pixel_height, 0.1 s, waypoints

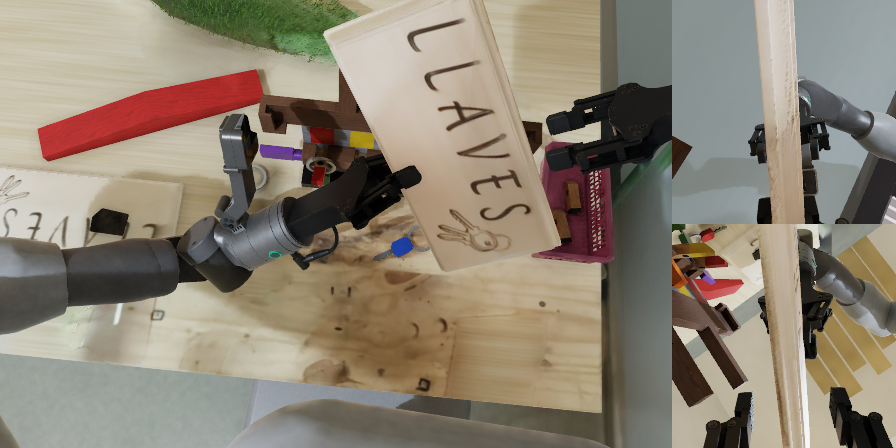R 200 502 218, -86 51 -6, -25 -52 -82, 49. L 71 555 212, 81 -55 21, -14 -53 -84, 17. Camera 841, 0 96 27, 100 0 0

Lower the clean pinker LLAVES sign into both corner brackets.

R563132346500499504498 L412173283497498493483
